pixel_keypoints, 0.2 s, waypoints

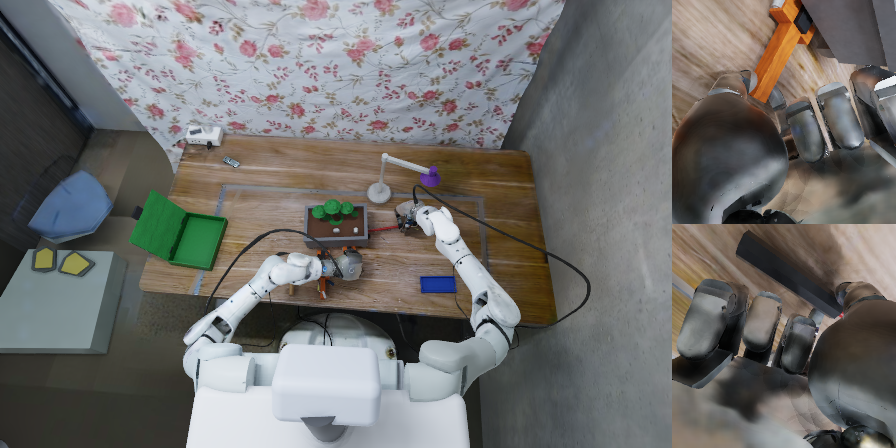R 246 9 1528, -24 55 80, 2 83 -56, 18, tips 33 -144 242, 31 -173 242, 29 -143 144, 51 -139 138, 63 -148 117. L 52 157 1468, 2 -13 99, 99 -13 -4, 14, tips -40 157 226, -39 181 226, -14 157 133, 6 159 130, 24 168 117. Camera 1392, -1 -46 -89

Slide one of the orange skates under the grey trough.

R578479504565503500566510506t500500500l500500500 L516573501518559501513560500t500500500i500500500
